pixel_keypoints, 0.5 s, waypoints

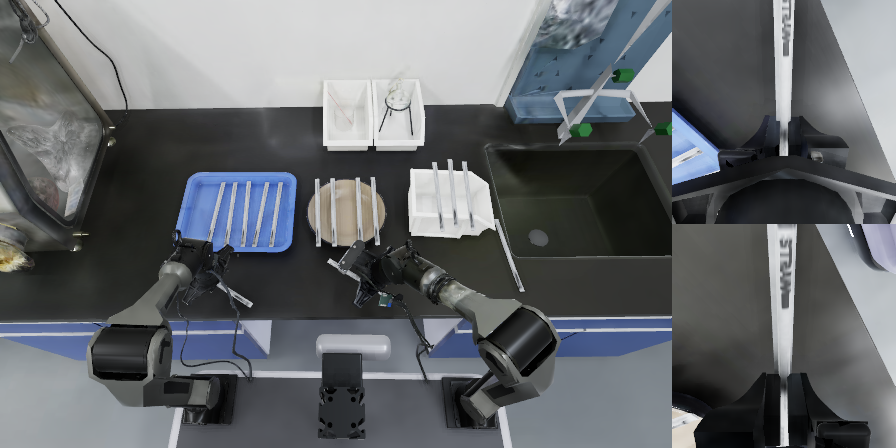R 72 141 946, -25 29 92, -55 74 -39, 4. L -305 145 966, -10 40 91, -52 76 -39, 6. Camera 970, -1 -49 -87

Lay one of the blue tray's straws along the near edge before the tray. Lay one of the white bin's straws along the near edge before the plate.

R535597517517611508516620510 L379595499385623495388613494
